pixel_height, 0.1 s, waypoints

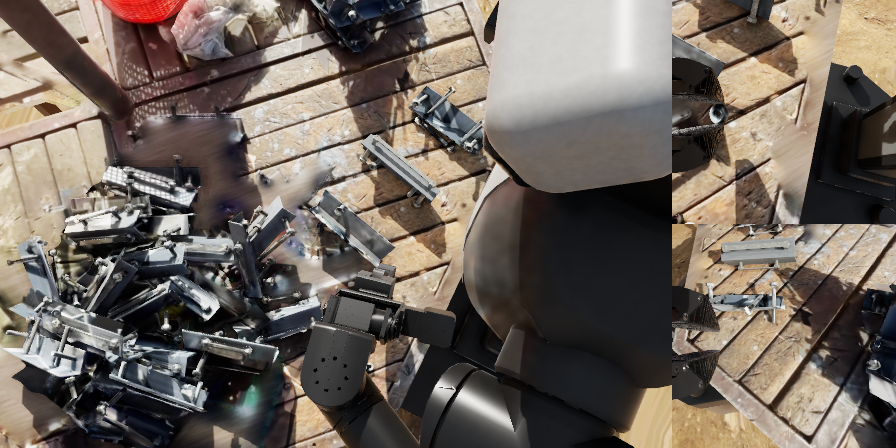R 267 1047 505, -26 86 -43, 54 50 68, 18. L 88 1124 85, 25 94 25, -19 30 -93, 20. Camera 1165, 0 99 17, 100 0 0

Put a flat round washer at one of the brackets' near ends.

R492035118501500500501 L402267042502501499480
